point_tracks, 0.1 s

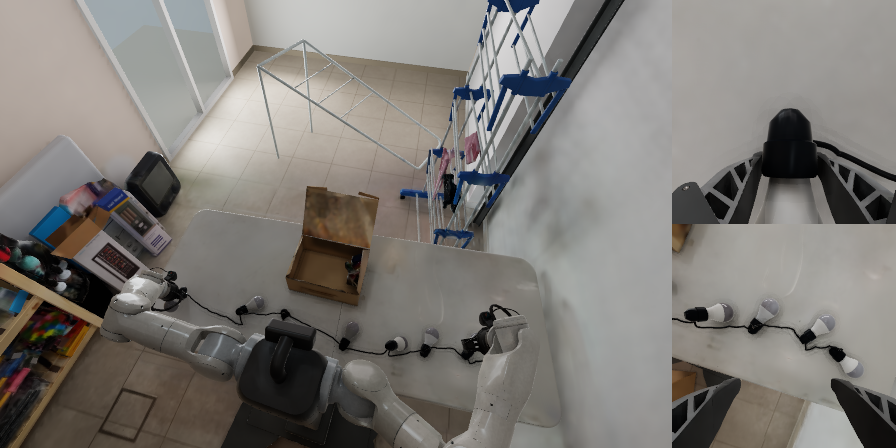R 445 382 1006, 3 39 92, 99 -15 3, 78. L -695 320 1427, 5 37 93, 97 19 -13, 40. Camera 1412, 0 -58 -82
0: (494.5, 344.0, 0.896)
1: (462.8, 348.4, 1.004)
2: (493.3, 343.3, 1.008)
10: (164.8, 291.5, 1.316)
11: (185.9, 297.6, 1.423)
12: (173.5, 294.6, 1.431)

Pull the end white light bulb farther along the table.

0: (494.4, 343.9, 0.896)
1: (462.7, 348.3, 1.005)
2: (493.4, 343.3, 1.008)
10: (164.0, 293.6, 1.321)
11: (181.1, 297.8, 1.432)
12: (177.0, 296.8, 1.435)
